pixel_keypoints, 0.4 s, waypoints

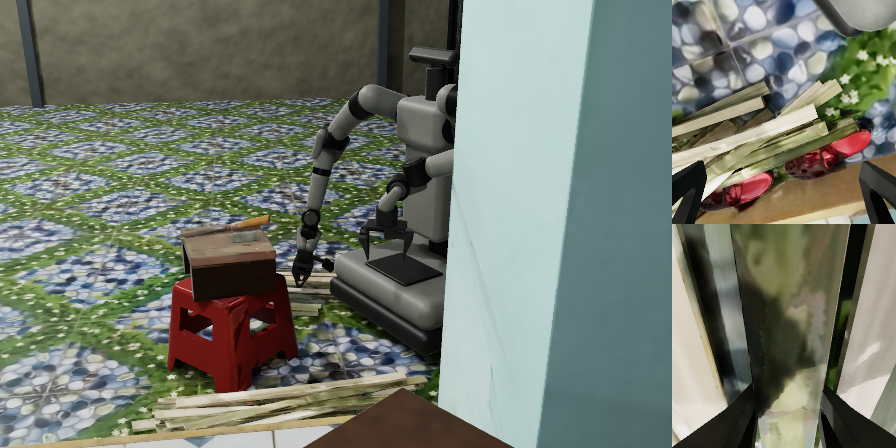R -127 209 2368, -17 92 36, -10 35 -93, 33. L 129 84 1731, 1 94 33, 98 5 -17, 89. Camera 1032, 0 -94 -34

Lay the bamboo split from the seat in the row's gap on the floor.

R470531496466572499463584493 L550483500569550500530547500
